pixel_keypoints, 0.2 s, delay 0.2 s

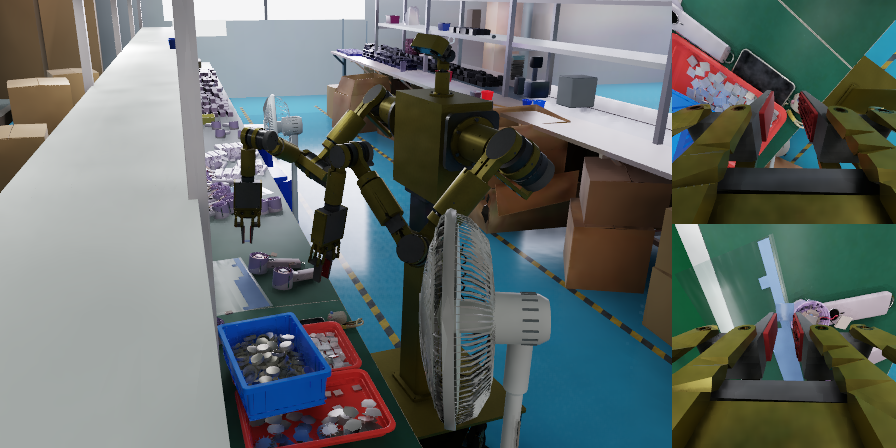R -298 48 2121, -6 94 33, 99 1 15, 17. L -40 139 1752, -14 90 41, 64 -23 73, 27. Camera 891, 0 -94 -34

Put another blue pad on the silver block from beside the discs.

R425462490418512489426513487 L492517500492570502479580498
